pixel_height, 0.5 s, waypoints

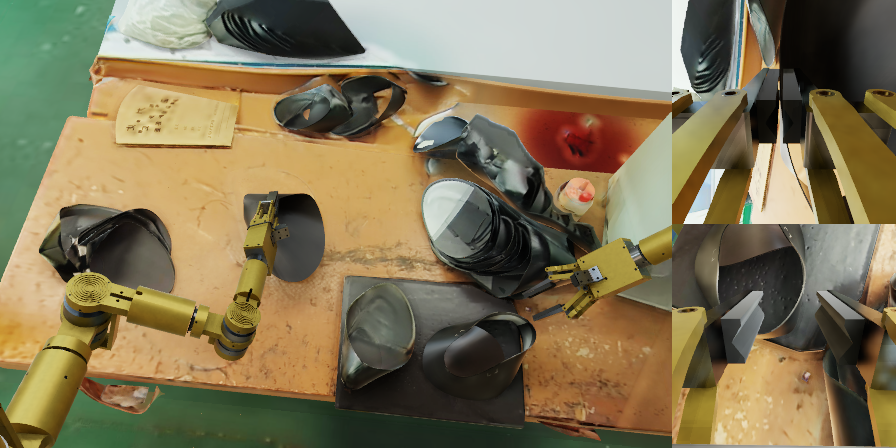R 442 1026 352, -55 83 -12, -23 -1 97, 39. L -127 1049 618, 6 42 90, 16 89 -43, 3. Camera 1179, 2 88 47, 100 -2 0

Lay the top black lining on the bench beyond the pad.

R535305153500500500501 L317180099501530500497
